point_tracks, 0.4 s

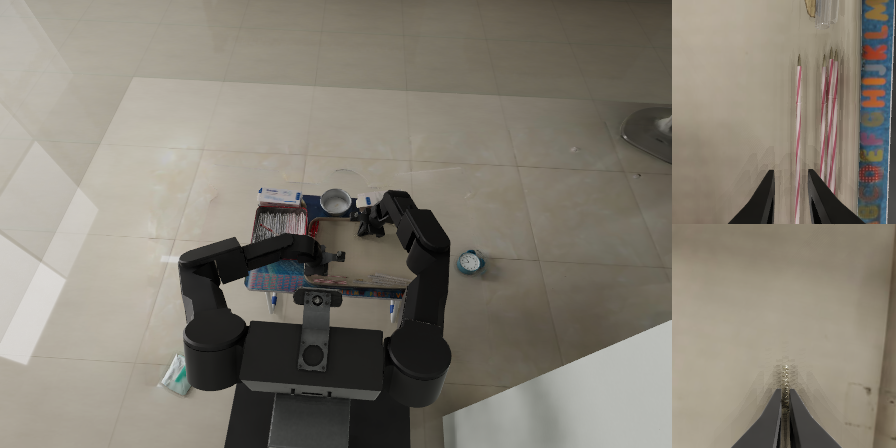R 90 35 1430, -52 50 69, -13 -85 51, 5. L -38 160 1336, 34 51 79, -6 85 -53, 20. Camera 1248, 1 -52 -85
0: (380.6, 216.8, 1.347)
1: (361.3, 236.6, 1.424)
2: (360.2, 230.7, 1.437)
10: (310.8, 255.4, 1.242)
11: (324.3, 276.6, 1.326)
12: (325.2, 265.8, 1.347)

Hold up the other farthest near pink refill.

0: (380.6, 216.8, 1.347)
1: (361.2, 236.0, 1.425)
2: (360.3, 231.3, 1.435)
10: (311.1, 258.0, 1.253)
11: (324.0, 279.2, 1.337)
12: (324.8, 268.4, 1.358)
